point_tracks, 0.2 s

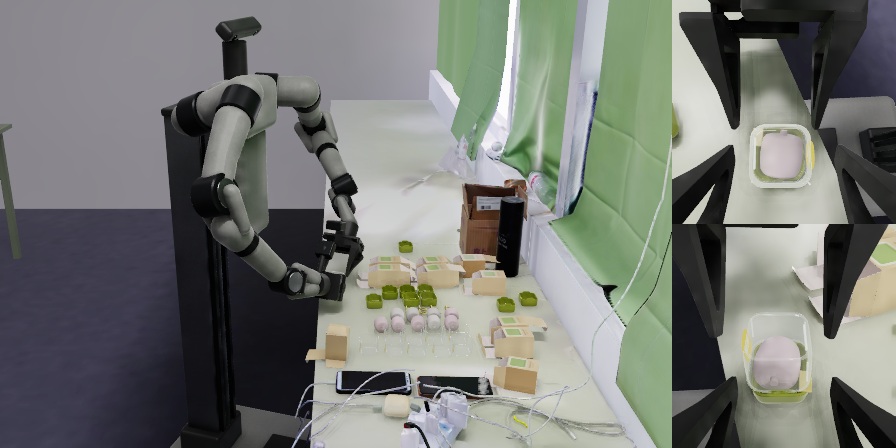R -10 160 1919, 34 11 94, 93 13 -35, 59. L -1 122 1947, -27 89 -37, -93 -13 34, 64. Base. Camera 844, 0 -94 -34
0: (315.6, 284.0, 1.807)
1: (318.2, 283.4, 1.933)
2: (346.6, 288.2, 1.905)
10: (347.3, 229.6, 1.991)
11: (320.7, 267.9, 1.961)
12: (350.4, 272.9, 1.932)
base: (0.000, 0.000, 0.000)

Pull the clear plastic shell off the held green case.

0: (316.3, 286.4, 1.809)
1: (319.2, 285.7, 1.935)
2: (347.3, 290.4, 1.907)
10: (348.3, 230.9, 1.987)
11: (323.3, 270.0, 1.956)
12: (351.0, 274.1, 1.929)
